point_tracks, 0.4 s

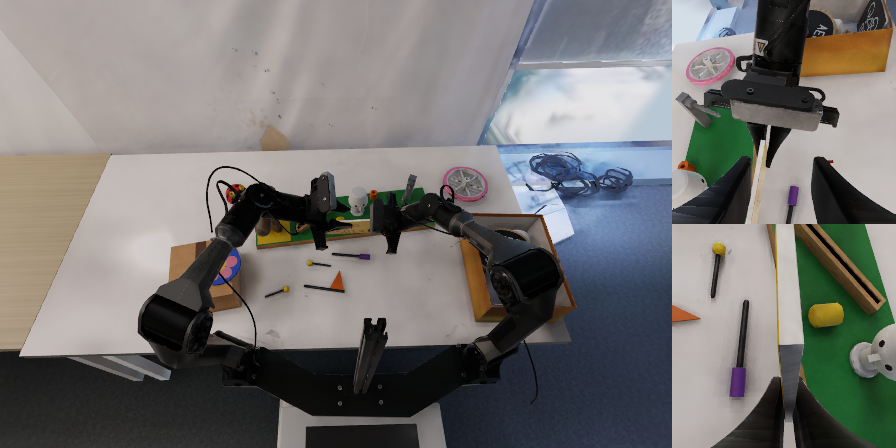R 105 12 966, -55 22 81, 3 -96 28, 5. L 20 -15 803, 80 13 58, 8 94 -33, 35. Camera 966, -1 -55 -84
0: (404.4, 218.3, 0.869)
1: (373.8, 232.6, 0.962)
2: (373.8, 224.1, 0.969)
10: (299.5, 209.4, 0.734)
11: (345.6, 228.8, 0.794)
12: (343.5, 206.5, 0.812)

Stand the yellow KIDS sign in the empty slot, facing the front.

0: (412.6, 215.4, 0.824)
1: (376.5, 233.2, 0.907)
2: (375.7, 225.9, 0.913)
10: (311.8, 211.3, 0.750)
11: (356.5, 230.6, 0.808)
12: (354.3, 208.2, 0.827)
